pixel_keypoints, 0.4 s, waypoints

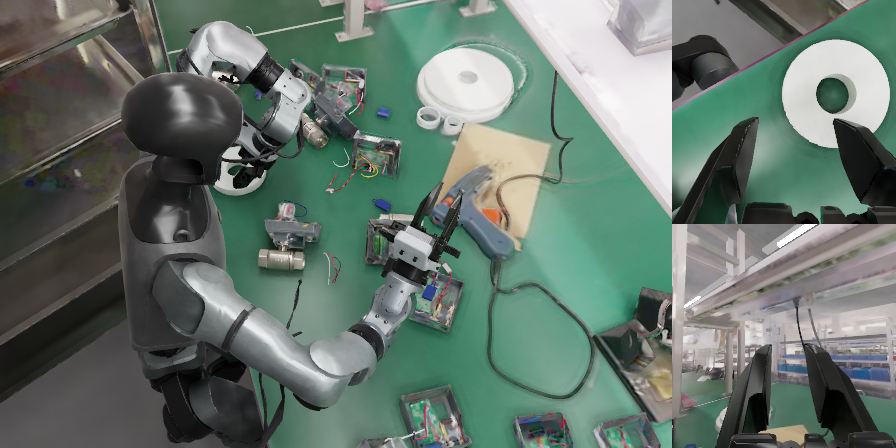R 158 -43 898, 43 -90 -9, 86 44 -27, 23. L -173 -97 1183, -49 39 78, 22 -80 55, 56. Camera 972, 0 -58 -82

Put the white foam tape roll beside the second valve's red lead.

R575569500598445500626465500 L433368511411397508401439510
